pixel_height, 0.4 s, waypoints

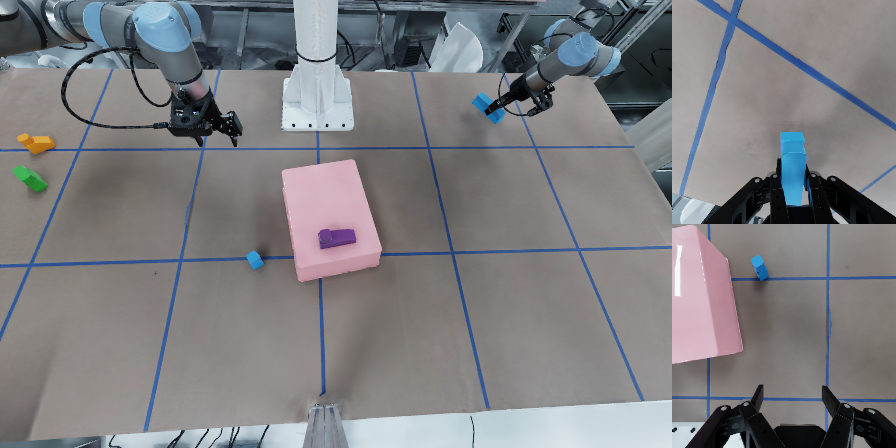R -290 616 517, 0 100 0, -100 0 -4, 87. L 608 735 816, -19 94 29, -84 0 -54, 31. Camera 789, 4 91 42, 100 -5 0

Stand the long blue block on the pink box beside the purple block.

R219144172500500500501 L464125057486536504469
